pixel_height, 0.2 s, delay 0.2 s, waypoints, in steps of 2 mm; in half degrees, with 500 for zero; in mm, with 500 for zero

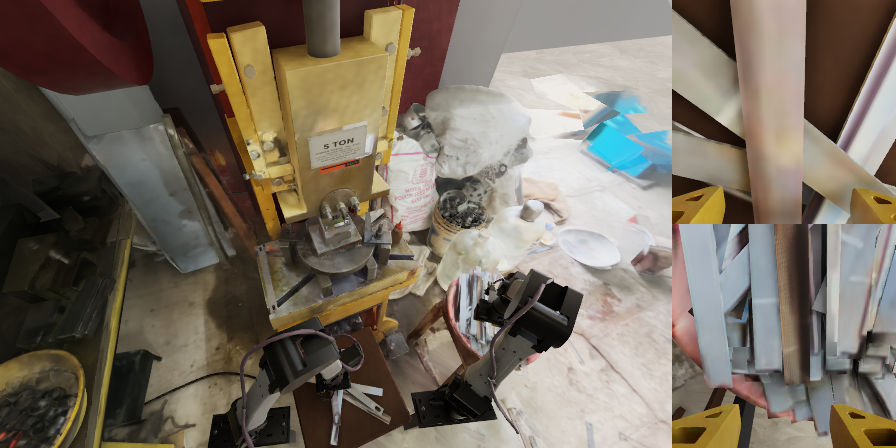R 503 952 346, 4 100 5, 94 -2 -35, 38. L -36 1031 170, 1 100 -1, 99 0 14, 54. Camera 1603, -2 77 64, 100 3 0

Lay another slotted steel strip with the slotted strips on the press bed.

R486320326500500500500 L332384282499501503499
